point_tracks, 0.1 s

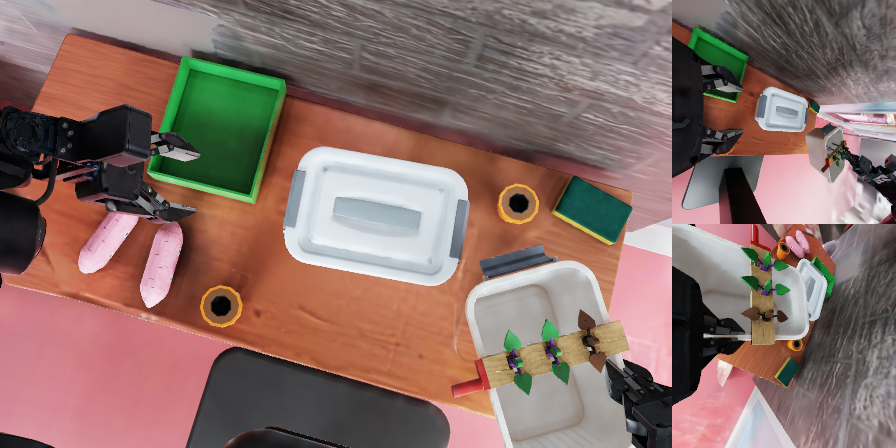R 340 181 800, -25 -36 90, 96 -23 17, 3. L -178 -48 781, 65 15 74, -3 98 -17, 60. Camera 1049, 0 -17 -99
0: (689.5, 439.0, 0.692)
1: (608.7, 376.5, 0.798)
2: (625.6, 371.4, 0.802)
10: (90.8, 160.6, 0.692)
11: (183.0, 216.2, 0.774)
12: (187.5, 150.3, 0.788)

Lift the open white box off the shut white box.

0: (671.1, 452.4, 0.730)
1: (606.0, 385.7, 0.837)
2: (620.6, 384.5, 0.840)
10: (90.7, 160.5, 0.692)
11: (182.8, 216.1, 0.774)
12: (187.3, 150.4, 0.788)
